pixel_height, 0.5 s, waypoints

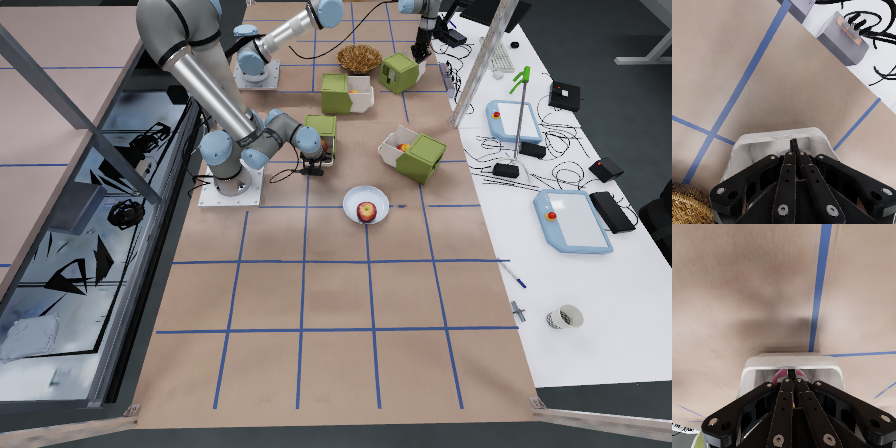R -78 942 845, 3 86 50, -100 0 7, 0. L 437 939 1507, -4 98 -19, 57 -14 -81, 0. Camera 1005, 0 87 49, 100 0 0

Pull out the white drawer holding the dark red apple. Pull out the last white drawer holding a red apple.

R316165080500501500500 L424062068511497485500
